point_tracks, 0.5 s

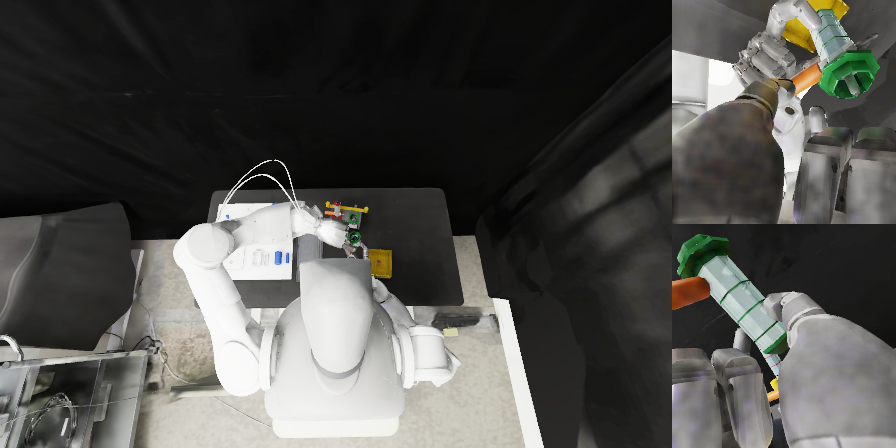R 81 75 1089, 7 -93 -36, 96 16 -23, 27, tips -40 -78 197, -39 -114 197, -19 -77 100, 0 -79 94, 19 -84 81. L 39 76 1013, 42 24 87, 88 11 -46, 25, tips -42 81 195, -40 113 196, -17 76 101, 2 78 95, 22 81 85. Camera 1268, -1 -37 -93
0: (353.7, 269.7, 1.132)
1: (350.9, 242.1, 1.094)
2: (362.4, 244.2, 1.084)
3: (-0.040, -0.078, 0.197)
4: (-0.039, -0.114, 0.197)
5: (-0.019, -0.077, 0.100)
6: (0.000, -0.079, 0.094)
7: (0.019, -0.084, 0.081)
10: (332.2, 238.4, 0.909)
11: (352.1, 245.6, 1.003)
12: (341.0, 243.8, 1.024)
13: (-0.042, 0.081, 0.195)
14: (-0.040, 0.113, 0.196)
15: (-0.017, 0.076, 0.101)
16: (0.002, 0.078, 0.095)
17: (0.022, 0.081, 0.085)

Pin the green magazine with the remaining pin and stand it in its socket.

0: (353.7, 269.7, 1.132)
1: (354.2, 242.7, 1.091)
2: (359.1, 243.6, 1.087)
4: (-0.039, -0.113, 0.197)
10: (325.3, 231.7, 0.873)
11: (346.1, 232.8, 0.973)
12: (333.7, 231.0, 0.992)
13: (-0.042, 0.082, 0.195)
14: (-0.040, 0.112, 0.196)
